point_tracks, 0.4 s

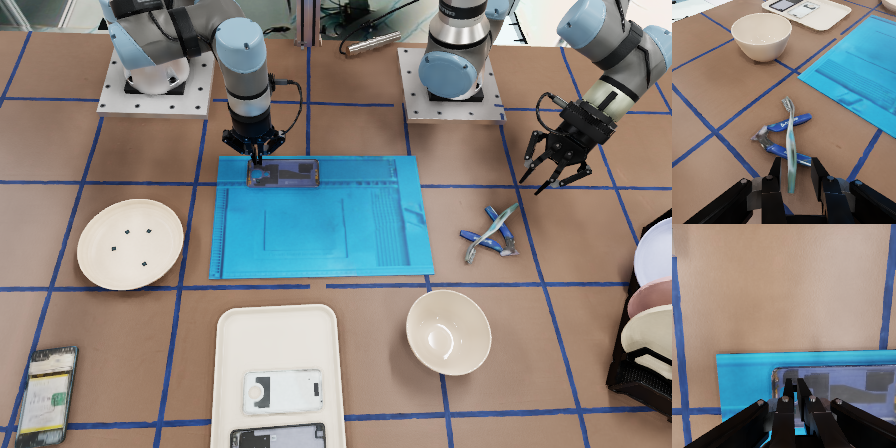R -172 -143 953, -6 47 88, 100 0 7, 7. L 395 -78 877, -52 74 43, -69 -66 29, 32. Camera 814, 7 -48 -88
0: (251.9, 121.6, 0.847)
1: (251.6, 158.7, 0.952)
2: (263.9, 158.8, 0.954)
10: (576.1, 136.6, 0.826)
11: (520.4, 177.2, 0.885)
12: (541.7, 193.7, 0.870)

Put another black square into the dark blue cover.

0: (252.1, 126.5, 0.859)
1: (253.4, 162.6, 0.964)
2: (262.4, 162.6, 0.966)
10: (576.1, 136.7, 0.826)
11: (520.4, 177.2, 0.885)
12: (541.8, 193.8, 0.870)
